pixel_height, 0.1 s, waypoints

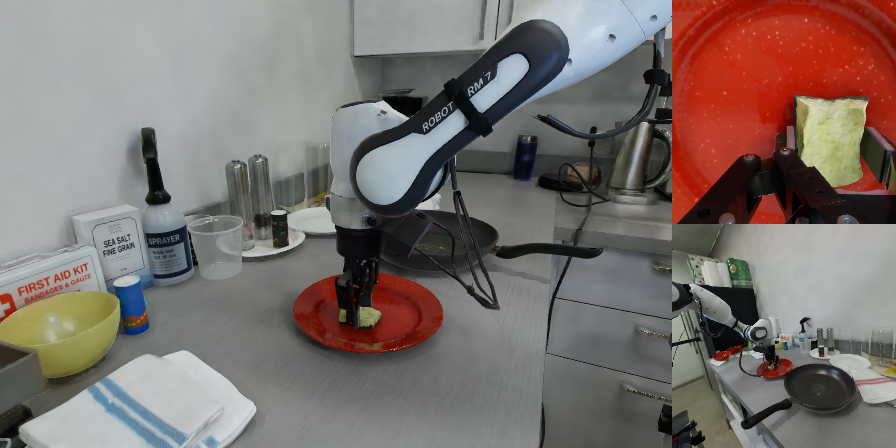R 32 367 590, 0 100 -1, -44 -1 -90, 47. Camera 387, -1 33 94, 100 2 0

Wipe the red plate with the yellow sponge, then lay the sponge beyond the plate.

R363311019501501500461
